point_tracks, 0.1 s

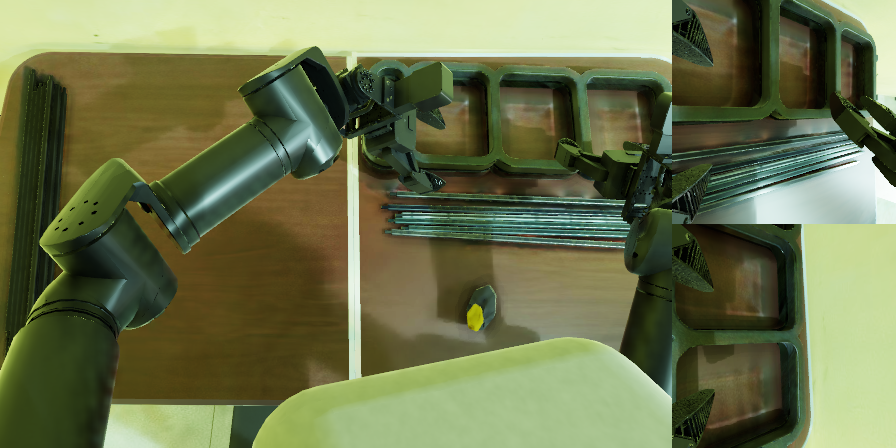R 415 -134 865, 3 -48 88, 100 5 -1, 92. L 177 -107 859, 71 24 66, -5 96 -29, 92. Camera 846, 0 -29 -96
0: (625.3, 169.9, 0.760)
1: (557.7, 139.4, 0.866)
2: (627.2, 142.9, 0.865)
10: (399.0, 131.1, 0.779)
11: (446.4, 190.2, 0.843)
12: (445.8, 125.8, 0.875)

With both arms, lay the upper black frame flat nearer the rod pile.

0: (621.6, 169.0, 0.762)
1: (554.9, 139.3, 0.868)
2: (624.5, 142.7, 0.867)
10: (398.9, 131.2, 0.779)
11: (446.4, 190.2, 0.843)
12: (445.8, 125.9, 0.875)
